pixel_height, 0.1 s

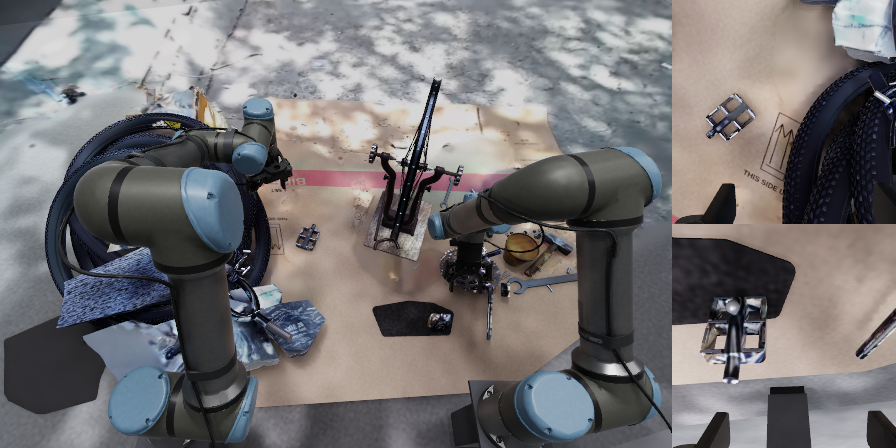R 426 1132 476, -2 73 -69, 100 -1 -4, 87. L -203 919 718, -4 100 -9, -85 -8 -53, 88. Camera 1313, 0 84 55, 100 0 0

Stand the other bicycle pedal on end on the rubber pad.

R465292181500500500501 L283198325492534501500
